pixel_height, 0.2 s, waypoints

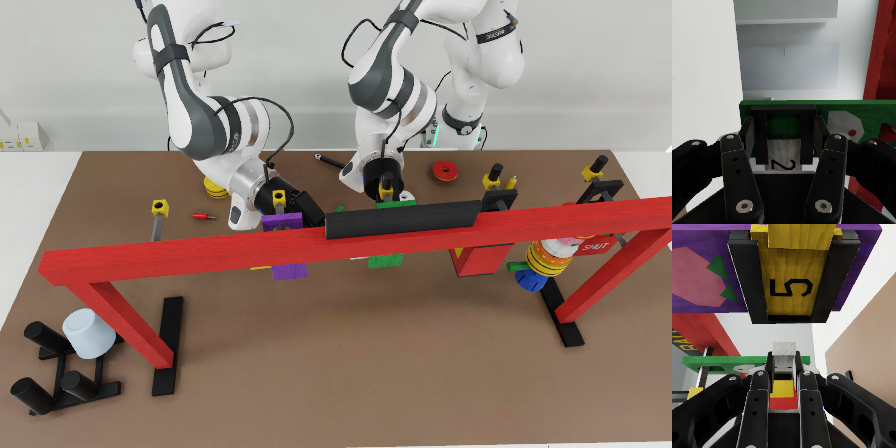R 8 589 381, 74 2 -67, -1 100 1, 21. L 104 587 388, 4 1 -100, -2 -100 -2, 52. Camera 876, 1 81 58, 100 -2 0

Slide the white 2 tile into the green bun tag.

R345243288500499500479 L390241289500500500459
